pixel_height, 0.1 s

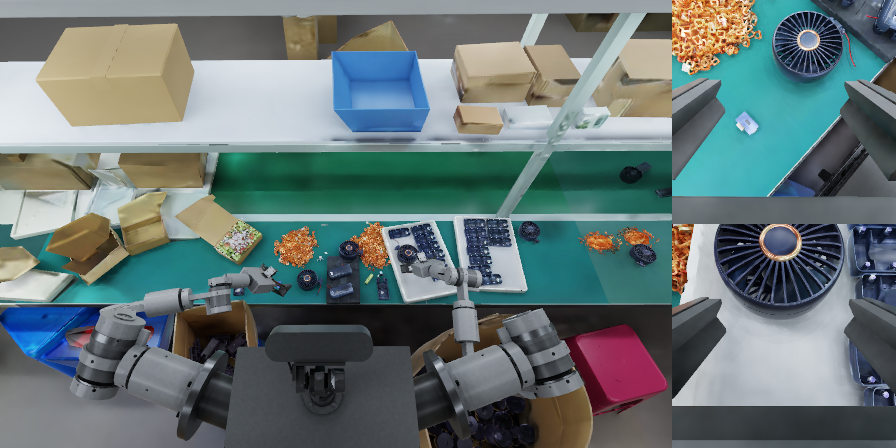R 306 1381 701, -15 82 56, 97 0 26, 74. L -218 1314 599, 42 82 39, 68 0 -73, 73. Camera 1439, -1 84 54, 100 1 0

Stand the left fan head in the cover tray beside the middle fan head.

R413263058500500500501 L273277156500500500501
